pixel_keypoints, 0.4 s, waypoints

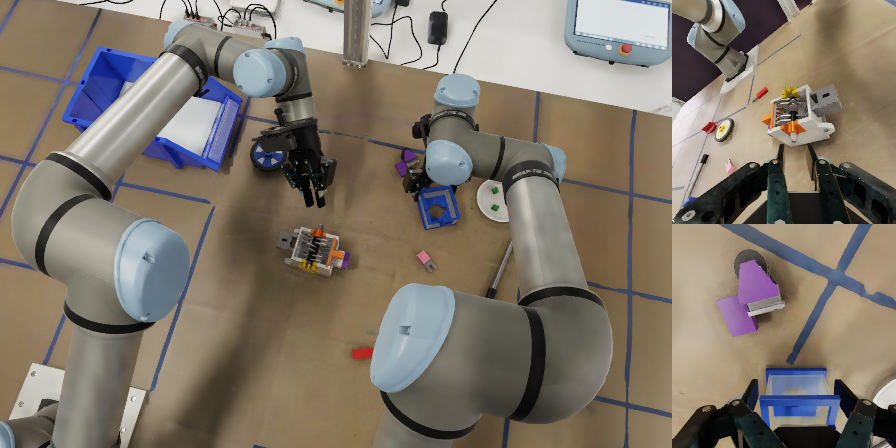R 228 -67 1021, 5 54 84, 98 -18 6, 87. L -45 -48 930, 18 93 32, -81 -4 58, 28. Camera 972, 0 -31 -95

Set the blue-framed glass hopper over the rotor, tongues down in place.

R604412510583465510611458508 L468383500471466498487466502
